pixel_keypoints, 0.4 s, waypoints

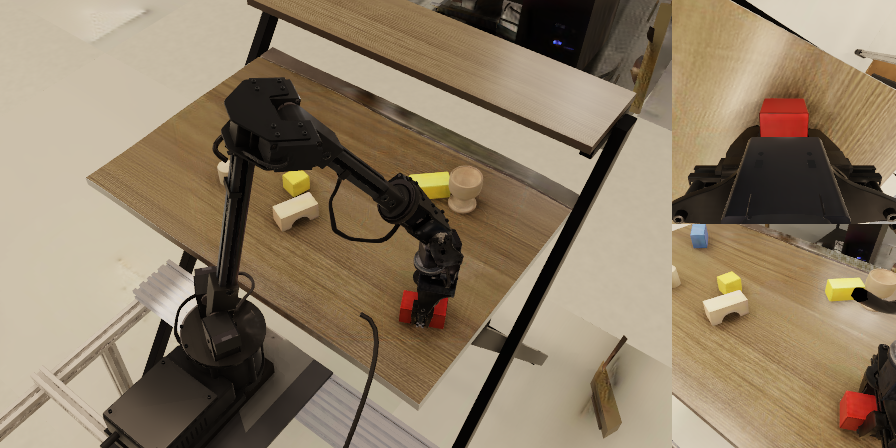R 114 108 969, 1 67 75, -21 73 -65, 30. Camera 824, -1 -66 -75

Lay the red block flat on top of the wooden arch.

R512406541512492528514508549
